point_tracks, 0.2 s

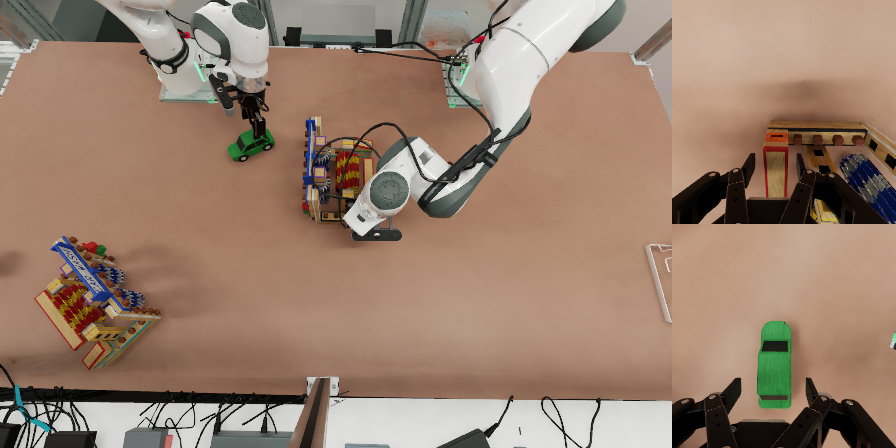R -263 -298 979, -23 42 88, -48 -83 28, 81. L 98 -44 916, 1 6 100, -100 -1 1, 57. Camera 935, 0 -32 -95
0: (251.1, 98.2, 0.873)
1: (258.1, 140.5, 0.965)
2: (244.8, 116.0, 0.993)
10: (374.5, 203.8, 0.796)
11: (356.5, 208.8, 0.916)
12: (382.9, 209.1, 0.916)

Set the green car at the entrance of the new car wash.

0: (251.3, 101.1, 0.881)
1: (258.5, 142.7, 0.973)
2: (245.2, 118.2, 1.001)
10: (375.6, 202.7, 0.783)
11: (357.0, 208.0, 0.903)
12: (384.0, 208.4, 0.903)
